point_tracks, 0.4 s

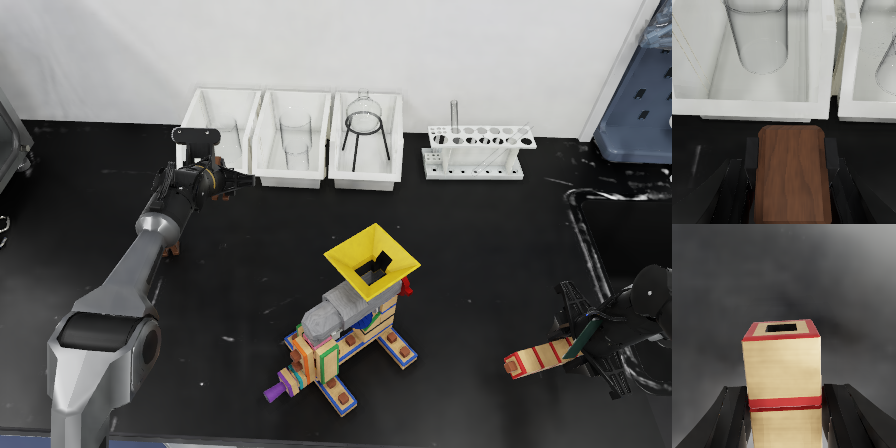R 342 188 725, -15 50 85, 29 85 -44, 31. L -225 -90 919, 0 -19 98, 100 3 0, 32. Camera 766, 0 -65 -76
0: (616.4, 324.0, 0.623)
1: (556.3, 333.9, 0.736)
2: (573.5, 366.7, 0.714)
10: (199.6, 182.8, 0.802)
11: (231.0, 176.7, 0.920)
12: (203.6, 175.8, 0.919)

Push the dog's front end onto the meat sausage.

0: (616.0, 328.9, 0.619)
1: (563.1, 350.6, 0.725)
2: (569.5, 363.7, 0.715)
10: (206.0, 165.6, 0.748)
11: (232.4, 155.3, 0.863)
12: (221.2, 154.3, 0.864)
